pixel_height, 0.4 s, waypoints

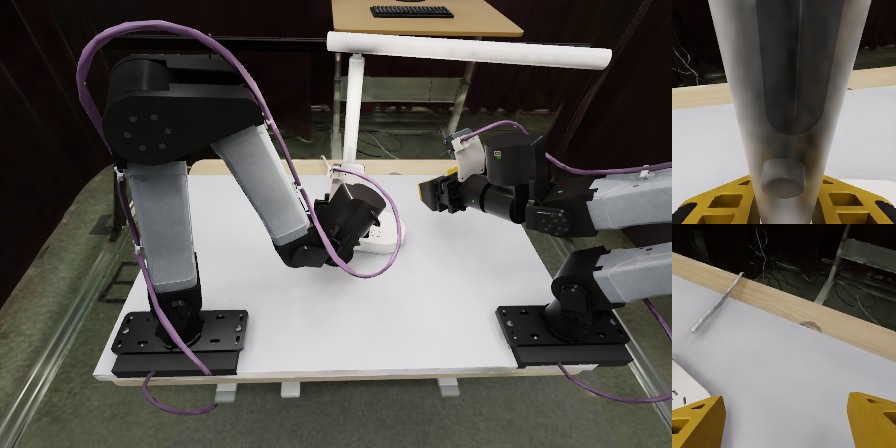R 208 408 531, -40 40 83, 88 -10 47, 59. L 32 453 520, 13 27 96, 99 1 -13, 21. Camera 541, 2 71 70, 100 -2 0

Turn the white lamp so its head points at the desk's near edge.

R437176143504498501501 L350185120507527490479
